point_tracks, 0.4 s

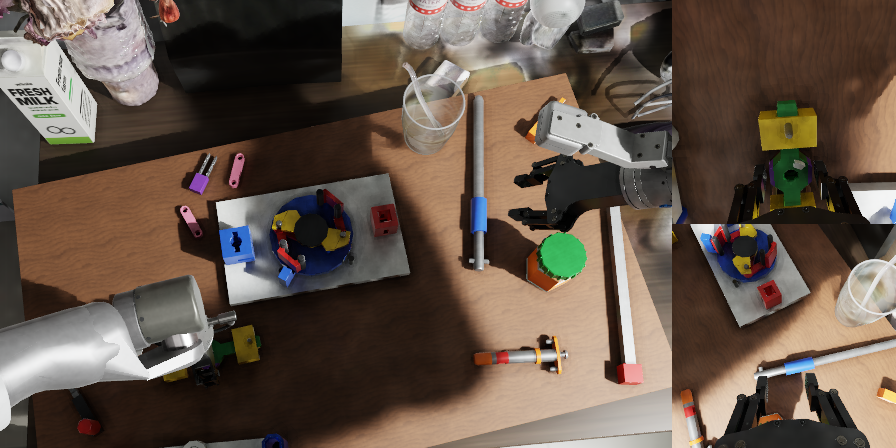R 222 -31 863, -62 10 78, 24 -92 30, 36. L -168 169 949, 0 32 95, -24 -92 31, 47. Camera 1042, 0 -32 -95
0: (615.7, 183.4, 0.769)
1: (519.1, 219.2, 0.854)
2: (526.7, 176.3, 0.871)
10: (190.0, 338.0, 0.835)
11: (202.9, 328.7, 0.959)
12: (212.4, 379.1, 0.939)

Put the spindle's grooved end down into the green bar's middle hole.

0: (577.8, 238.4, 0.765)
1: (509.0, 281.5, 0.864)
2: (510.9, 239.8, 0.880)
10: (184.1, 330.1, 0.806)
11: (195.7, 324.9, 0.929)
12: (210.5, 373.9, 0.908)
